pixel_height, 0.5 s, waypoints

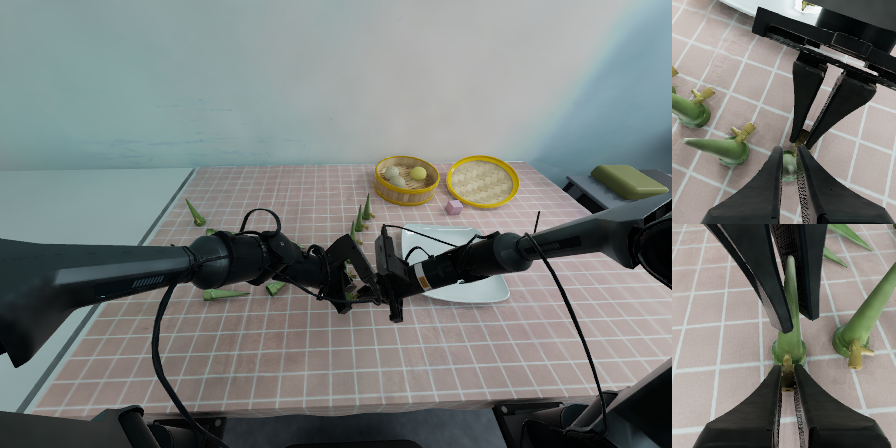R 63 482 238, -78 63 4, 6 1 100, 7. L 28 440 242, 56 79 23, 37 0 -93, 9. Camera 515, 0 72 69, 100 0 0

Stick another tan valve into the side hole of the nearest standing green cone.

R363296033499508500493 L349285074499500500491
